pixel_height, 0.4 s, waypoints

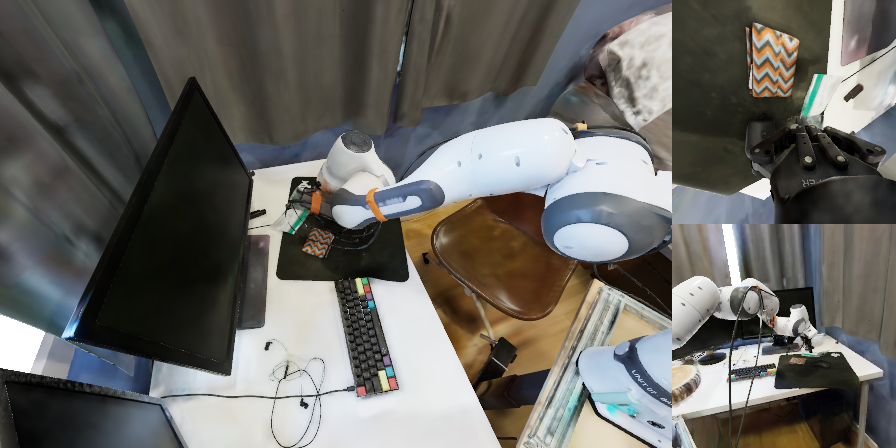R -64 674 574, -32 92 21, -91 -36 19, 0. Camera 746, 0 79 61, 100 0 0

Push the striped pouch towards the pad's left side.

R320217037497501495500
